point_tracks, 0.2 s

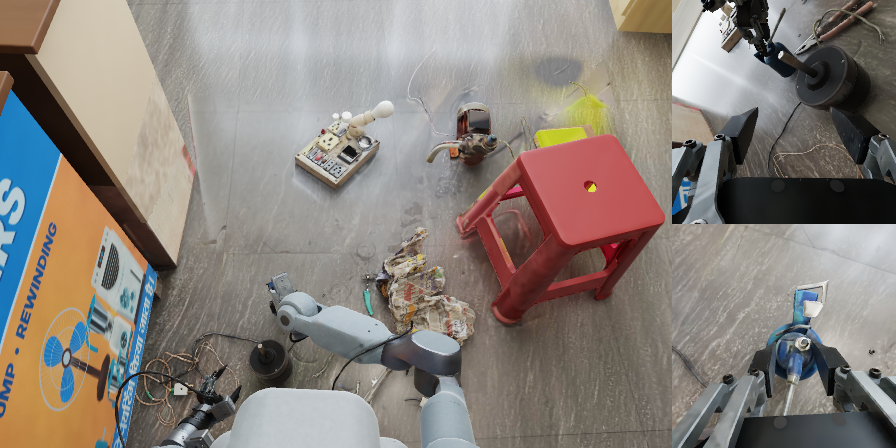R -161 220 1512, -22 3 97, 90 -37 22, 36. L -269 398 1327, 34 -43 84, 47 85 24, 69. Camera 1560, 2 -46 -89
0: (287.1, 303.4, 1.395)
1: (273.0, 302.2, 1.506)
2: (290.5, 294.8, 1.518)
10: (206.9, 411.1, 1.227)
11: (241.0, 390.4, 1.338)
12: (223.4, 363.9, 1.317)

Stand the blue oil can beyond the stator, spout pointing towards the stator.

0: (285.9, 302.1, 1.413)
1: (278.9, 298.0, 1.529)
2: (285.3, 295.6, 1.532)
10: (206.9, 411.0, 1.227)
11: (241.1, 390.5, 1.338)
12: (223.3, 363.7, 1.317)
